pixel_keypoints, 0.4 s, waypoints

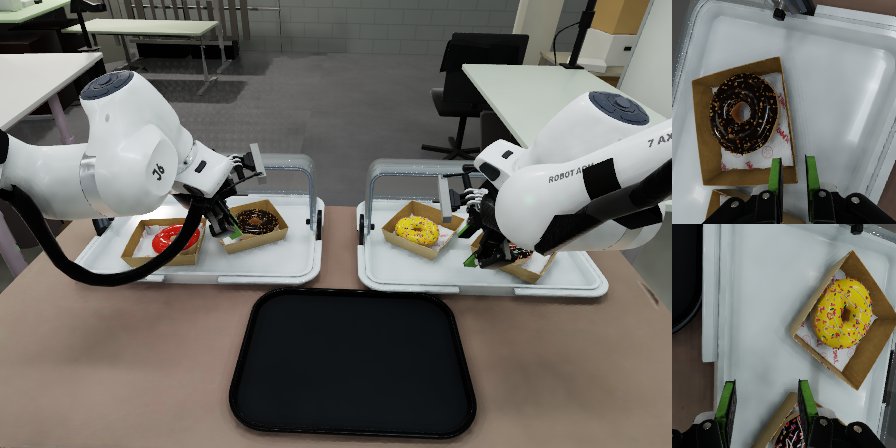R 237 43 748, -25 51 82, -3 -85 52, 50. L -196 7 793, 24 51 83, 36 75 -56, 23. Camera 546, 1 -82 -57

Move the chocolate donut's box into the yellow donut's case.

R670466526642544527625506511 L365451499399516501395495497
